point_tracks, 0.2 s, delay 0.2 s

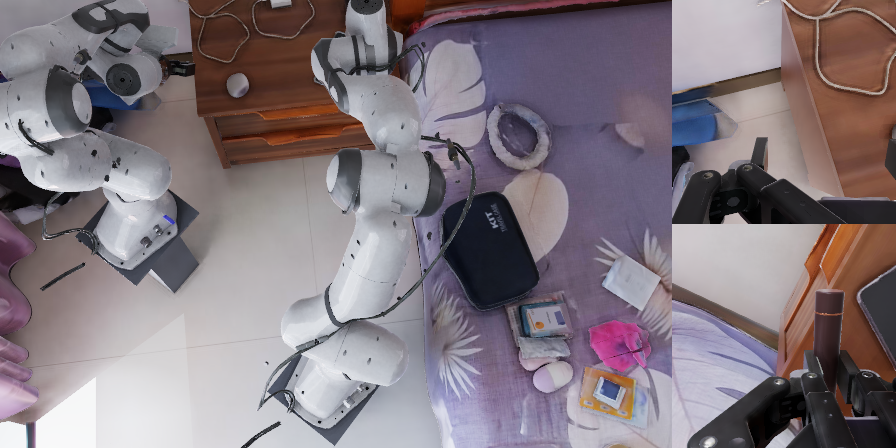R 66 -364 1971, 0 30 96, -55 -80 25, 19. L -407 -395 1923, 8 -29 95, 99 14 -4, 88. Camera 2303, 0 -29 -96
0: (363.5, 55.5, 1.857)
1: (366.5, 85.2, 1.967)
2: (357.8, 73.5, 1.976)
10: (155.5, 68.2, 1.809)
11: (191.9, 66.0, 1.921)
12: (148.7, 60.1, 1.925)

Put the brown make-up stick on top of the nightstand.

0: (332.9, 44.0, 1.851)
1: (336.2, 71.2, 1.964)
2: (330.1, 66.5, 1.968)
10: (155.2, 68.1, 1.808)
11: (191.4, 65.1, 1.920)
12: (147.9, 59.6, 1.924)
